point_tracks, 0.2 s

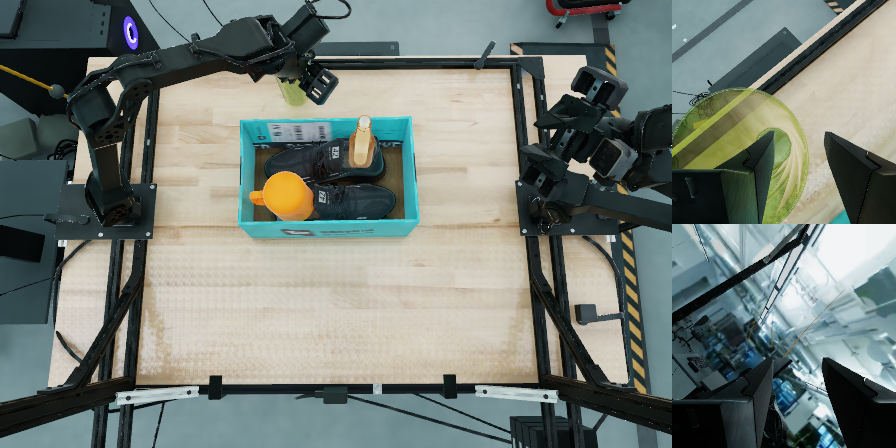R 255 -111 578, -87 11 -49, 23 -78 -58, 34. L -63 -322 927, 26 -23 94, 77 64 -5, 35. Camera 981, 0 -22 -98
0: (588.4, 136.8, 0.636)
1: (523.2, 155.9, 0.594)
2: (543.6, 118.6, 0.562)
10: (284.7, 62.5, 0.815)
11: (315.9, 77.2, 0.926)
12: (295.7, 60.6, 0.929)

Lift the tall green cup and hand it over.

0: (588.4, 136.7, 0.636)
1: (523.0, 156.1, 0.594)
2: (543.6, 118.4, 0.562)
10: (285.4, 63.1, 0.819)
11: (316.6, 77.8, 0.930)
12: (296.2, 61.1, 0.933)
